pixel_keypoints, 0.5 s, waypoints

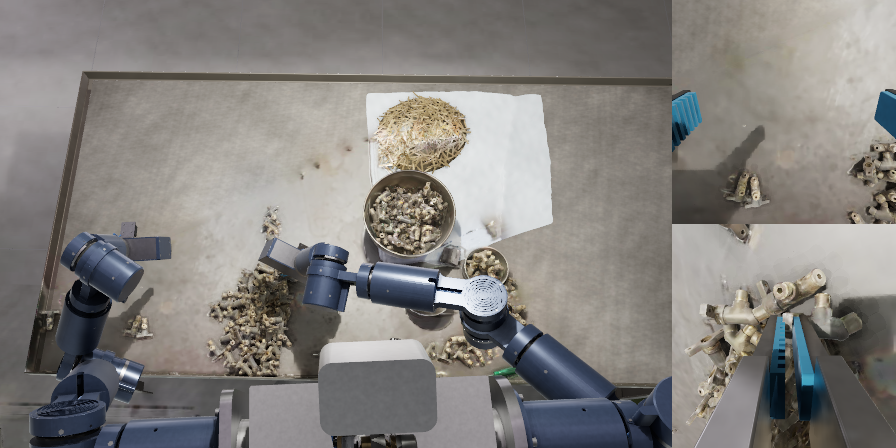R -116 109 1331, -35 18 92, 86 45 24, 5. L -397 54 1225, 1 3 100, 100 -6 -1, 92. Camera 1329, -1 -33 -94

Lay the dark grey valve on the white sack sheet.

R470555475450562477457567476 L289539500
